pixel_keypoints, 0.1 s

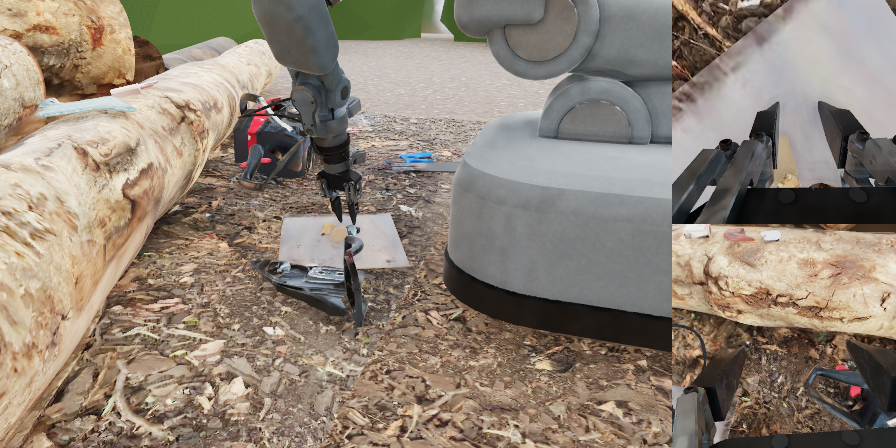R -120 -413 1337, -74 67 3, -27 -33 91, 79. L 23 -10 1251, 16 80 57, 84 19 -50, 30. Camera 444, 0 -94 -34

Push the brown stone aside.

R486167500451224498442220502 L503420504521497505503490502
